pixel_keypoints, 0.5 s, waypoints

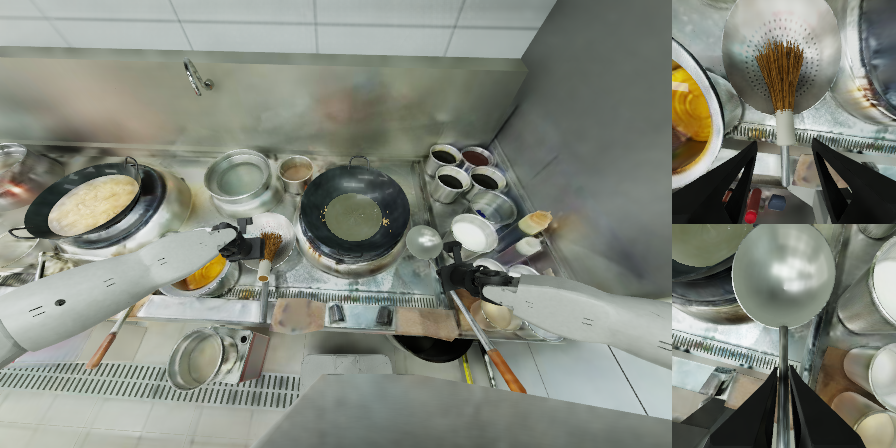R 346 159 700, -10 6 99, 98 -17 11, 14. L -289 103 742, -2 32 95, 100 -8 5, 65. Base. Camera 846, 0 -54 -84

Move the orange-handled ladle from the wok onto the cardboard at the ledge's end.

R628598570601585559607584557 L404533500432543500405546500 B500500500
